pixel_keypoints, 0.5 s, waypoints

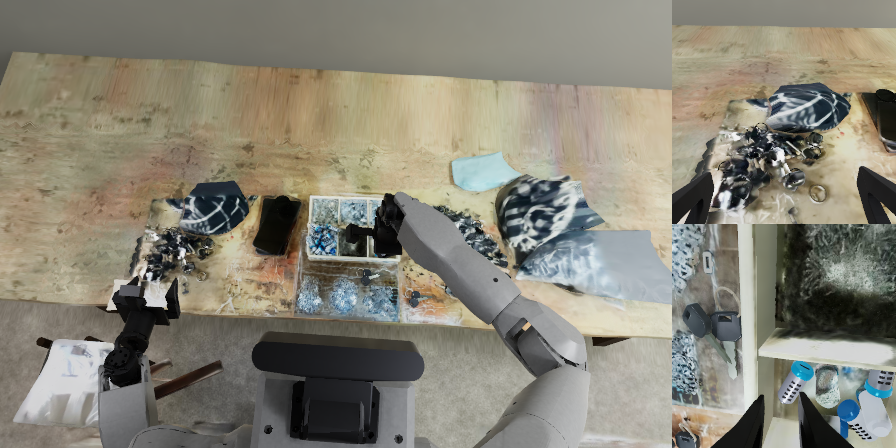R 121 75 1359, -9 53 84, 1 -85 53, 21. L -412 134 1190, 7 -74 67, 100 6 -5, 89. Camera 1331, 1 -37 -93

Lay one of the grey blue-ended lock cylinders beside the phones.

R555509513547556511547533514 L304655499344589500298585500
